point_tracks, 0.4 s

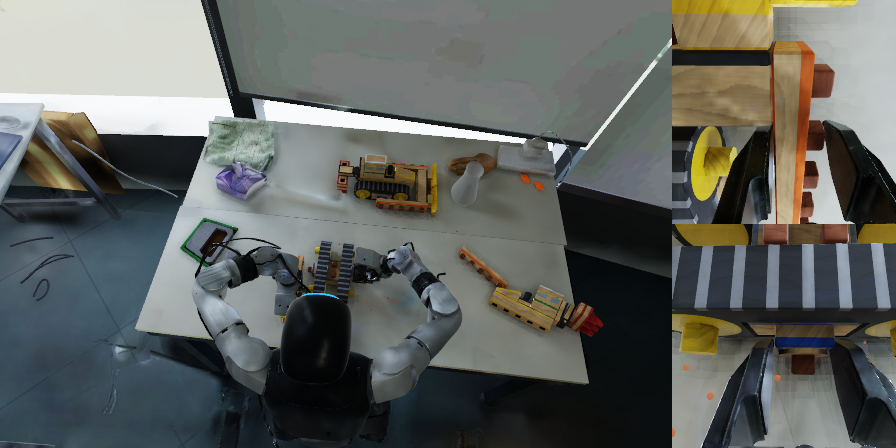R 57 143 1167, -70 29 65, 12 -85 51, 30. L -120 193 1133, 0 52 85, -99 -11 6, 27. Camera 1107, 0 -51 -86
0: (389.1, 264.6, 1.089)
1: (355.1, 282.3, 1.155)
2: (356.7, 266.1, 1.180)
10: (288.5, 276.0, 1.030)
11: (284.3, 293.0, 1.134)
12: (301.1, 295.0, 1.131)

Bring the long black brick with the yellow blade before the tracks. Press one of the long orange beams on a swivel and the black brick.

0: (389.1, 264.6, 1.089)
1: (355.6, 277.3, 1.162)
2: (356.3, 270.9, 1.172)
10: (289.7, 279.1, 1.034)
11: (290.1, 296.6, 1.136)
12: (297.2, 297.5, 1.135)
